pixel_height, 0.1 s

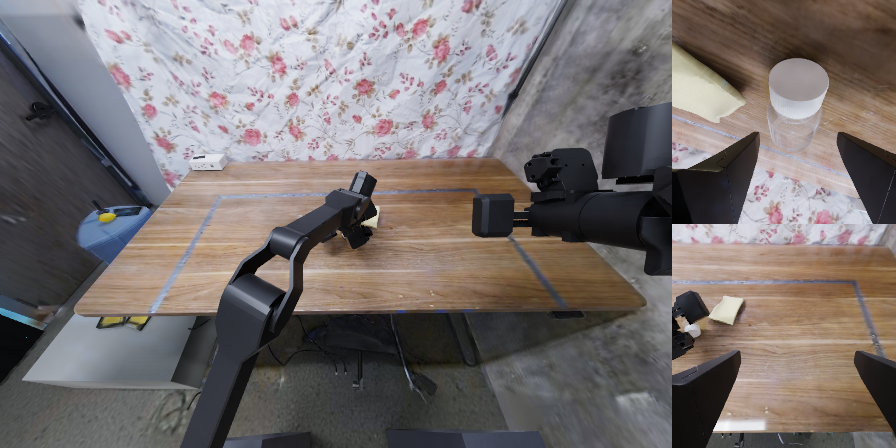R 294 262 275, 1 65 76, 100 -2 0, 86. L 11 488 475, -11 77 62, -89 21 -41, 59. Camera 541, -1 72 69, 100 1 0

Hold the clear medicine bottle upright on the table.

R505212280 L342222049499500500501
